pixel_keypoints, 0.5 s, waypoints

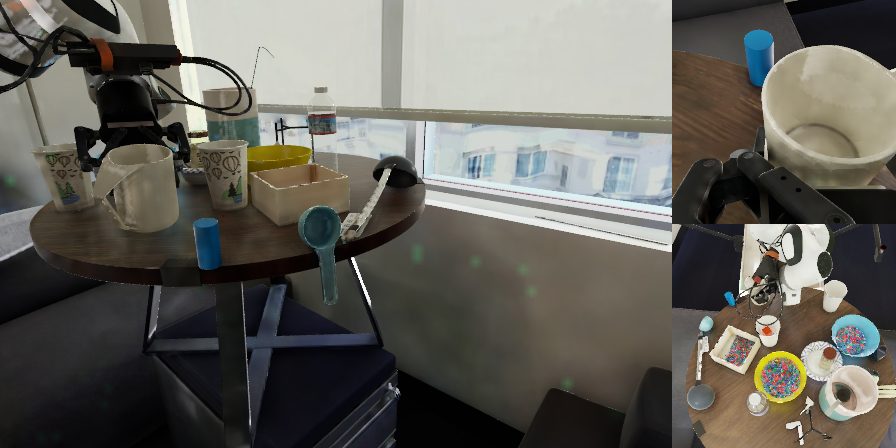R -264 -51 553, 37 86 -34, -86 17 -48, 79. Camera 234, -3 -93 -36

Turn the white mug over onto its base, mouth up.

R297379536338457495293469530
